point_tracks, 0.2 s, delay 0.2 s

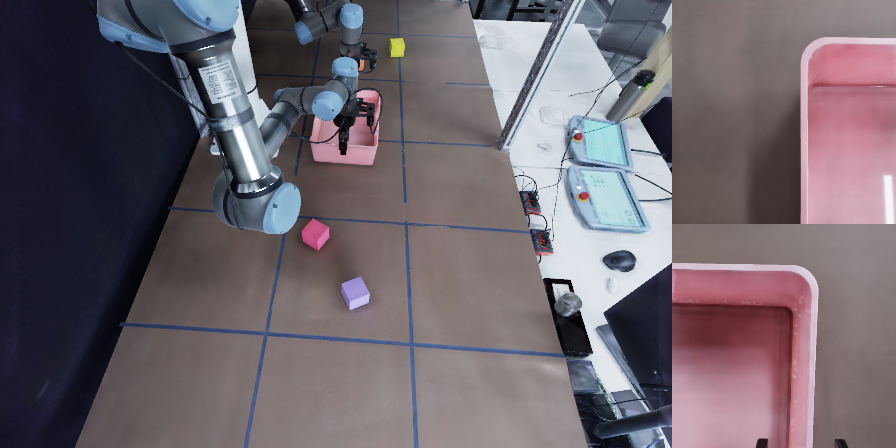R 27 -271 1326, 0 57 82, -8 82 -57, 47. L 53 -525 1506, 0 58 82, -9 81 -58, 46. Camera 1017, 0 -58 -82
0: (344.3, 120.1, 1.228)
1: (344.4, 140.8, 1.346)
2: (343.1, 154.0, 1.307)
10: (350.1, 65.4, 1.408)
11: (348.6, 98.1, 1.487)
12: (349.7, 88.0, 1.525)

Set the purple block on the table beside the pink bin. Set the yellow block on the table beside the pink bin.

0: (344.5, 112.9, 1.204)
1: (344.9, 130.7, 1.333)
2: (342.8, 152.1, 1.271)
10: (350.4, 57.9, 1.383)
11: (348.5, 94.9, 1.450)
12: (350.4, 78.5, 1.512)
